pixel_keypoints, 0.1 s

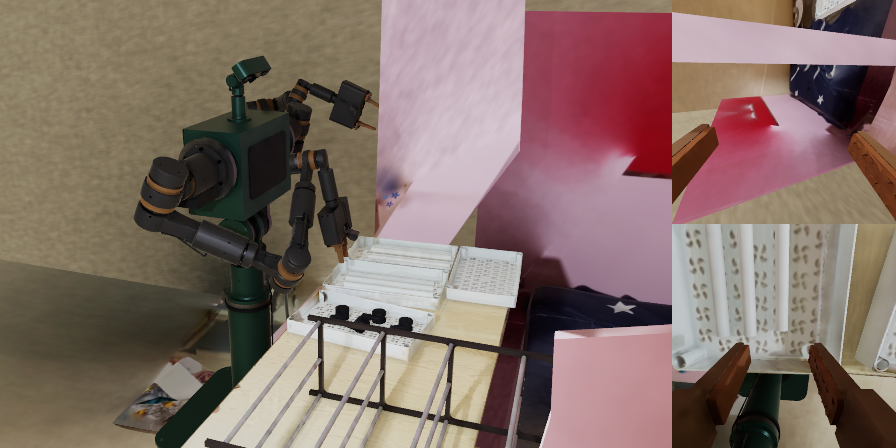R 20 87 1854, 20 93 31, -28 36 -89, 34. L 135 -361 2278, 89 43 -17, -32 83 45, 72. Camera 814, 0 -94 -34

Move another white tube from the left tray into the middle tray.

R497462492510513502502532484 L508320500536357499543325501
